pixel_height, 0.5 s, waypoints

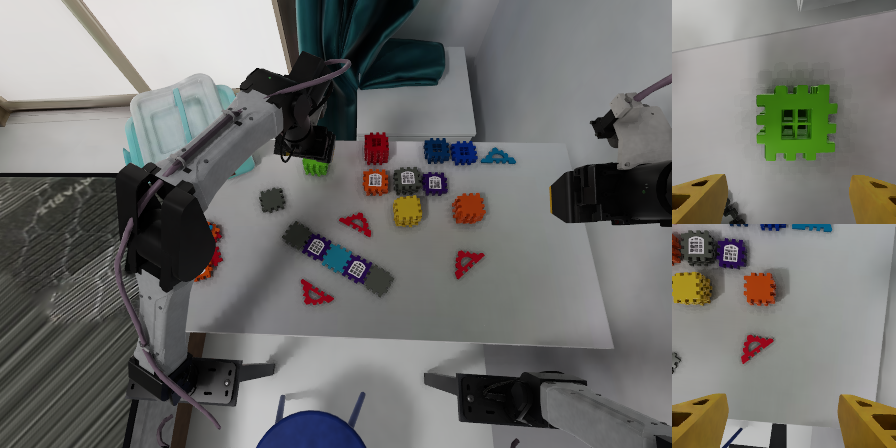R 309 417 195, -1 93 38, 100 -1 4, 55. L -84 630 414, 5 97 25, 98 0 -21, 60. Camera 719, -4 93 36, 100 4 0

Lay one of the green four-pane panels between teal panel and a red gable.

R624196300507511503501 L310151087501501500500
